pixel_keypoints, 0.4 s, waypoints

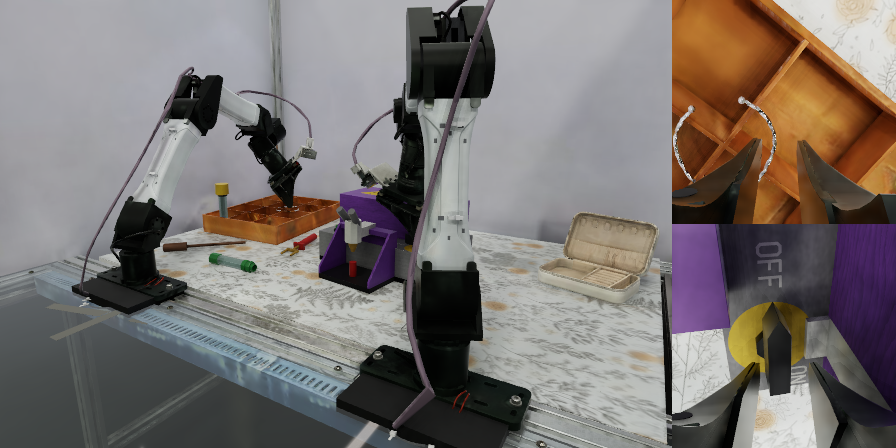R 164 20 892, -6 84 54, 64 -38 67, 30. L -129 -65 1293, 61 75 27, 13 24 -96, 23. Camera 350, -1 -97 -26

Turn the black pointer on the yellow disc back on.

R592439505575527506587513502 L427422502453473507453470500
